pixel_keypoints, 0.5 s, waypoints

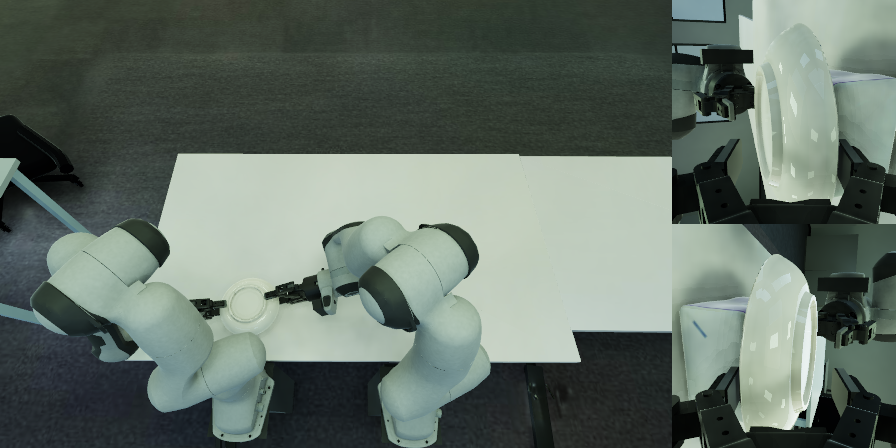R -191 228 1100, -95 27 13, -24 -43 -87, 63. L -343 253 1088, 95 -4 30, -23 50 83, 62. Camera 1172, 0 -48 -88

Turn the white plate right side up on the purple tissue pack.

R479594487440610462436598467 L338631486383625462376614464
